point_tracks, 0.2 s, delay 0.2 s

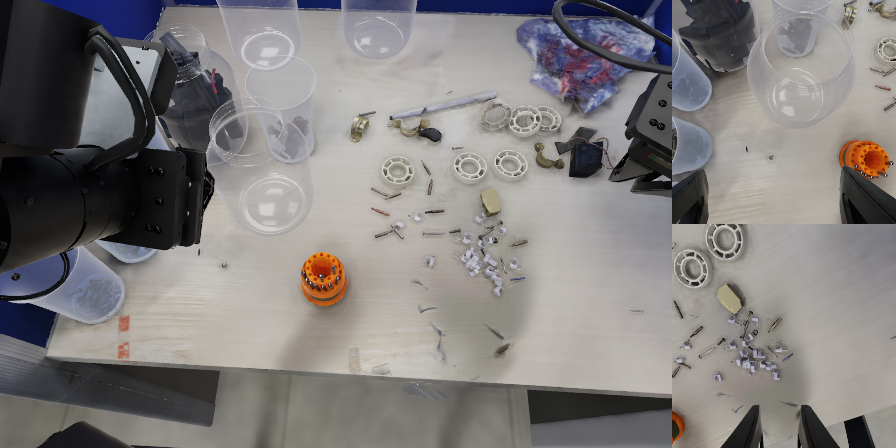R 276 -46 419, -4 27 96, 84 53 -11, 19. L -144 -37 379, 11 -19 98, 99 15 -8, 67. Camera 564, -2 -44 -90
0: (753.2, 108.8, 0.304)
1: (613.3, 163.9, 0.421)
2: (652.0, 185.8, 0.417)
10: (65.6, 198.8, 0.261)
11: (214.7, 187.3, 0.375)
12: (116.0, 173.0, 0.382)

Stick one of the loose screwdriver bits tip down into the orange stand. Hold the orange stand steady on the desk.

0: (629.9, 139.0, 0.412)
1: (546.7, 192.9, 0.524)
2: (565.0, 220.9, 0.508)
10: (242.6, 330.1, 0.312)
11: (313.7, 249.2, 0.421)
12: (222.1, 250.0, 0.422)
